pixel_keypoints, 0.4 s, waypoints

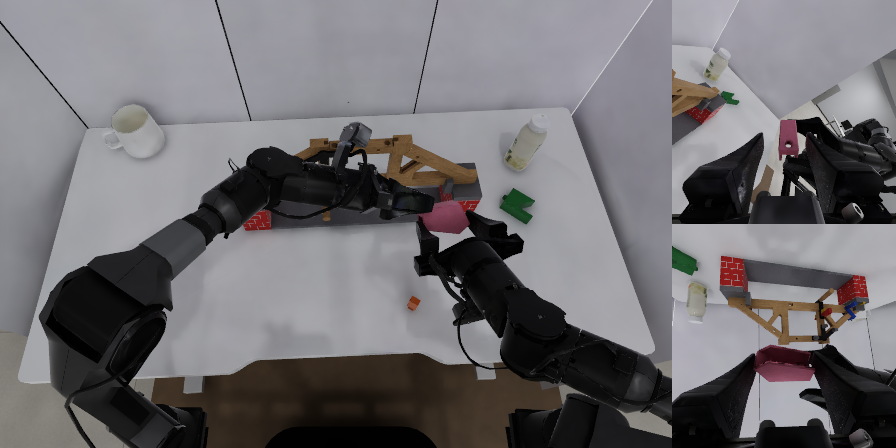R 159 3 619, -21 -54 81, -97 21 -11, 69. L 116 -36 616, 97 13 21, 18 22 -96, 53. Camera 834, -2 -44 -90

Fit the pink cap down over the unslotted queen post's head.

R650584498625498494594508502 L500444496590467496574455489
